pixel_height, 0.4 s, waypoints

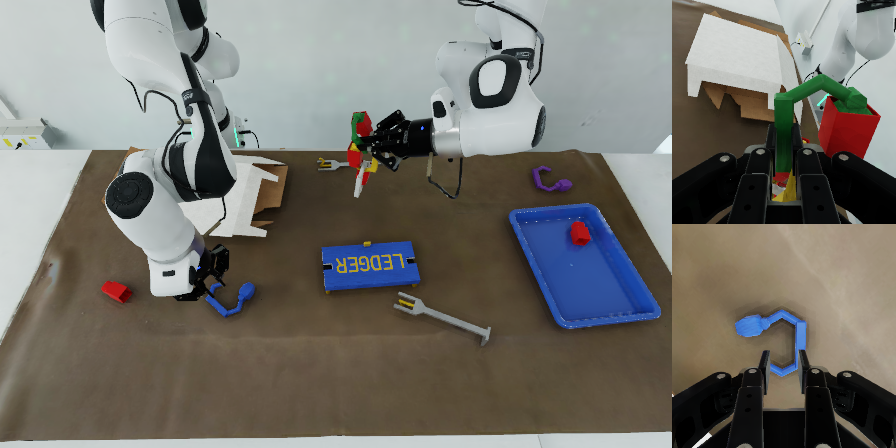R -242 775 380, 12 99 6, -64 13 -76, 28. L 74 601 641, -84 44 32, 17 -36 92, 14. Camera 876, 2 82 58, 100 -2 0

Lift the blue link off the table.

R206293085502500506499 L357157264481531528487
